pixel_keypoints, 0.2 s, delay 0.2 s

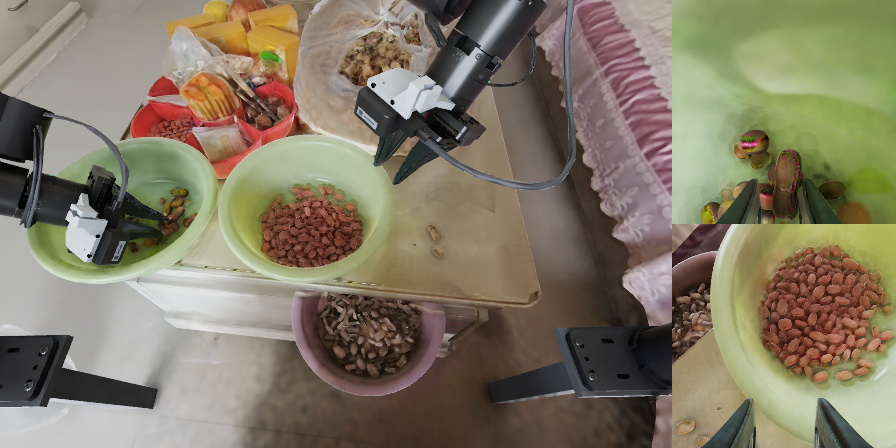R 67 -69 388, -46 68 57, -64 -70 32, 30. L -260 0 473, 67 24 70, -42 90 9, 21. Camera 437, 1 -53 -85

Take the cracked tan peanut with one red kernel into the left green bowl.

R659342536620486565590455563 L212453492315515494328457483
